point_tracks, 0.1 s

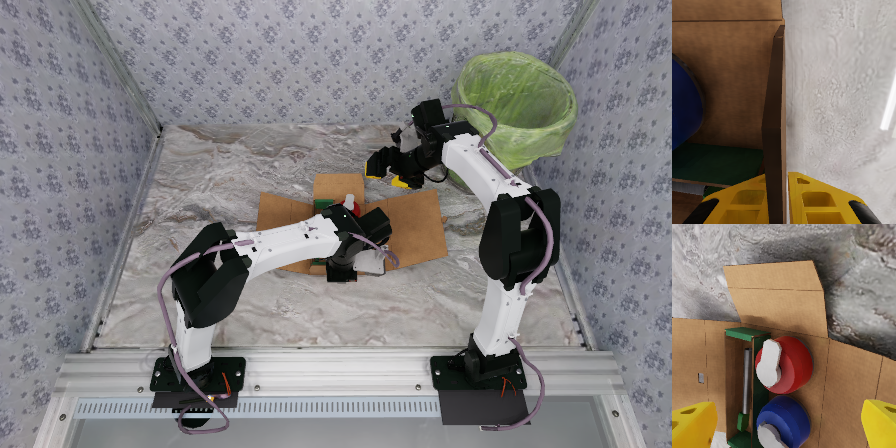R 117 -115 886, -55 22 81, 83 24 50, 75. L 10 108 861, -2 38 93, 0 93 -38, 2. Camera 853, -1 -50 -87
0: (419.4, 160.0, 0.789)
1: (368.5, 171.6, 0.862)
2: (397.8, 183.3, 0.910)
10: (342.4, 254.3, 0.750)
11: (340.4, 273.8, 0.857)
12: (340.3, 264.7, 0.865)

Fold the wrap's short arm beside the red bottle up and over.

0: (418.1, 157.2, 0.811)
1: (366.9, 168.7, 0.876)
2: (394.5, 185.8, 0.923)
10: (339.6, 261.9, 0.731)
11: (338.4, 287.4, 0.829)
12: (338.4, 279.3, 0.839)
